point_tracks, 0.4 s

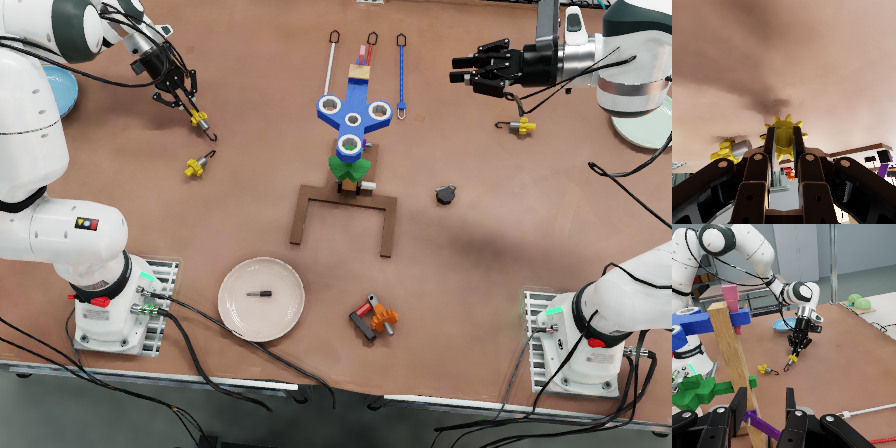R 227 -288 931, -93 -5 36, 25 -81 53, 37. L -384 -304 1324, 47 74 49, 78 -60 17, 18. Camera 1153, 1 -39 -92
0: (525.7, 66.4, 0.888)
1: (455.4, 80.3, 0.916)
2: (459.0, 60.8, 0.946)
10: (163.4, 69.8, 1.266)
11: (197.8, 106.0, 1.327)
12: (186.1, 113.9, 1.321)

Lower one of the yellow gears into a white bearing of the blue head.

0: (525.7, 66.2, 0.887)
1: (455.3, 80.0, 0.916)
2: (458.9, 60.8, 0.946)
10: (158.3, 60.9, 1.230)
11: (190.9, 100.6, 1.289)
12: (184.4, 104.9, 1.285)
